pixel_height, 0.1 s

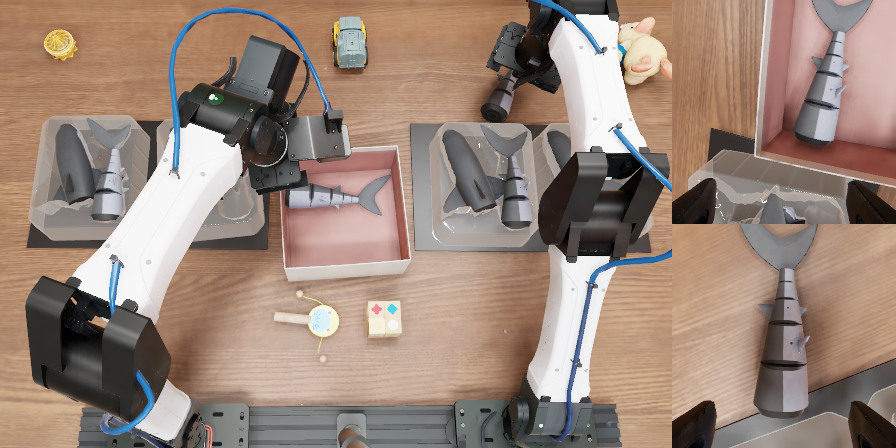R 309 792 517, 8 96 26, 91 3 -40, 63. L -55 728 335, 21 94 27, 16 24 -96, 63. Camera 907, 1 95 31, 100 -1 0

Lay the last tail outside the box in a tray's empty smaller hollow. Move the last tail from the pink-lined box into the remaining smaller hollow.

R516070110499505497501 L313170137502521510501
